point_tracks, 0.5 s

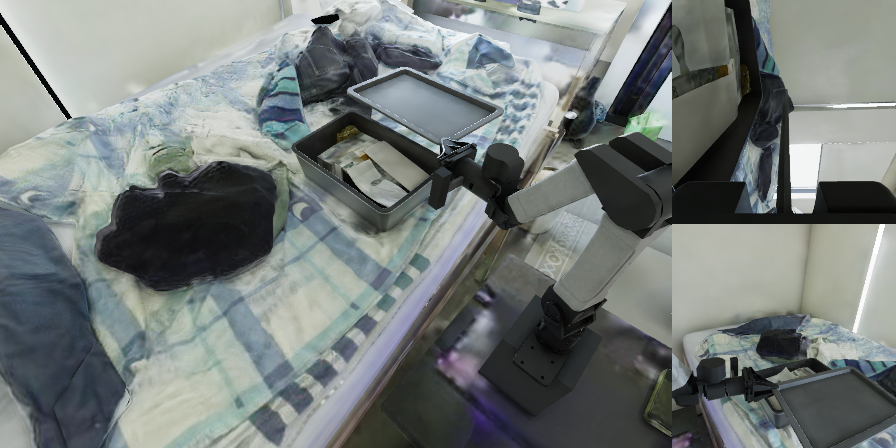R 261 -192 877, -57 -58 59, -4 -69 -72, 11. Camera 722, -4 -65 -76
0: (485.7, 168.5, 0.807)
1: (444.2, 149.2, 0.888)
2: (446.4, 138.2, 0.866)

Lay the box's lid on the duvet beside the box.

0: (501.0, 151.7, 0.835)
1: (457.8, 131.6, 0.905)
2: (459.7, 124.7, 0.889)
